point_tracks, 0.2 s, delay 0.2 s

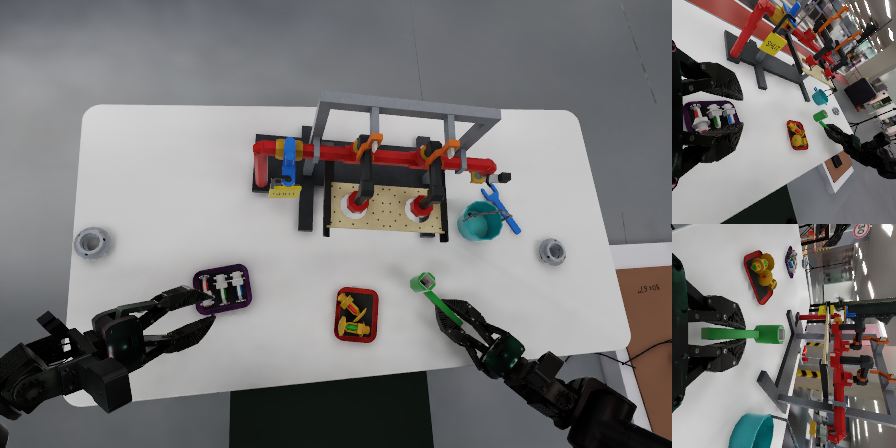R 217 169 840, -72 -62 31, 70 -66 29, 14. L -213 140 685, 68 -19 71, 3 97 23, 34. Camera 850, 16 -25 -95
0: (491.4, 349.1, 0.803)
1: (437.1, 312.8, 0.835)
2: (447.5, 300.9, 0.845)
10: (133.8, 335.4, 0.600)
11: (209.6, 323.0, 0.691)
12: (206.3, 292.9, 0.679)

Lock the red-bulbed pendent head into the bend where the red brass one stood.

0: (491.5, 349.1, 0.802)
1: (439.3, 310.3, 0.837)
2: (445.4, 303.3, 0.842)
10: (137.9, 308.4, 0.600)
11: (197.4, 317.9, 0.706)
12: (210.6, 291.0, 0.696)
